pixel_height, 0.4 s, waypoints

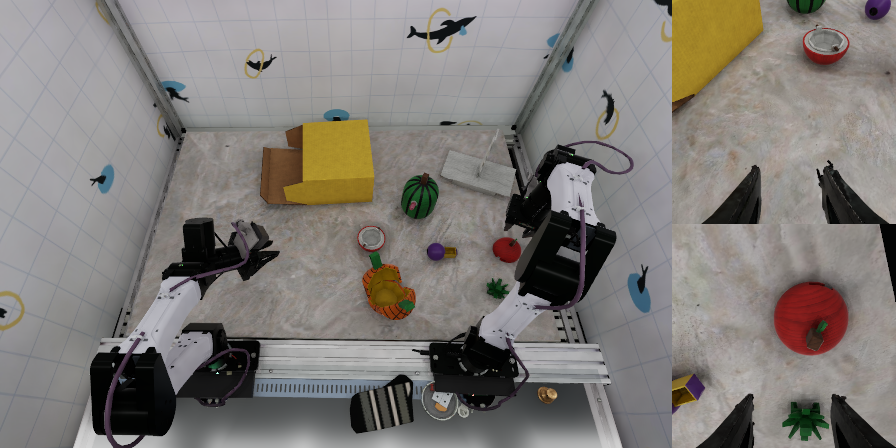R 427 827 453, -4 100 0, 90 3 -43, 41. L -186 815 402, 74 50 45, 52 -1 -85, 32. Camera 946, -3 87 50, 100 3 0

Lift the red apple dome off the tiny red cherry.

R521229117498508497499 L271249132499501500500
